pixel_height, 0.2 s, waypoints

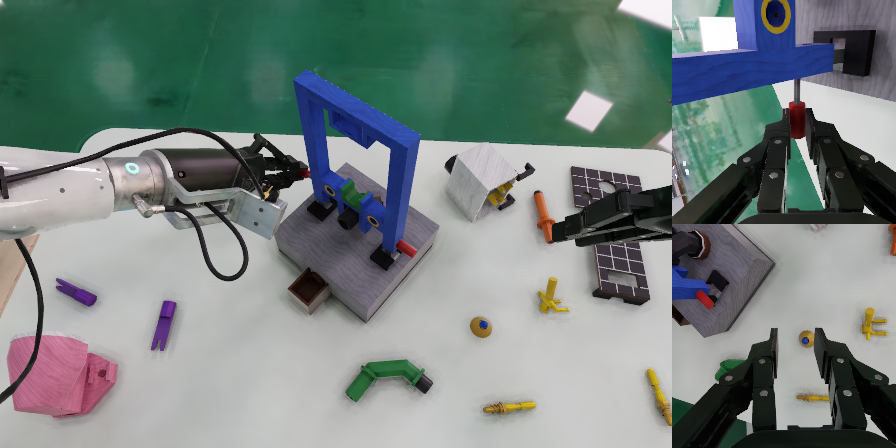R 260 427 220, -35 90 27, 93 37 -1, 29. L -76 520 386, 58 63 51, -41 77 -49, 12. Camera 651, -3 87 49, 100 3 0

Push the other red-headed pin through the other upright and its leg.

R574234223500500500501 L296171128500500500488
